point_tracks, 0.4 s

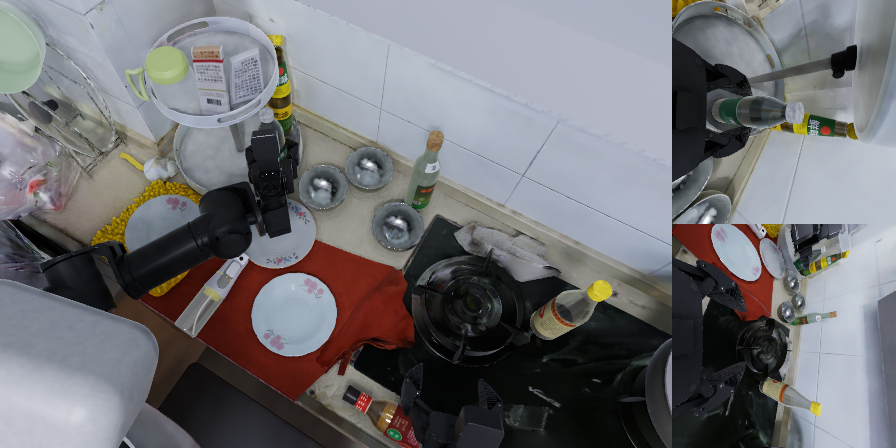R 188 239 790, 19 -48 86, 97 24 -8, 92. L -140 -178 1066, -11 -63 77, 99 -11 5, 55. Camera 974, 0 -43 -90
0: (451.8, 431.7, 0.688)
1: (416.9, 360.5, 0.795)
2: (484.5, 378.4, 0.786)
10: (273.1, 173.2, 0.973)
11: (289.5, 141.6, 1.067)
12: (255.7, 145.2, 1.064)

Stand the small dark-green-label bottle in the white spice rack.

10: (273.3, 175.3, 0.971)
11: (294.2, 143.1, 1.066)
12: (251.8, 147.4, 1.061)
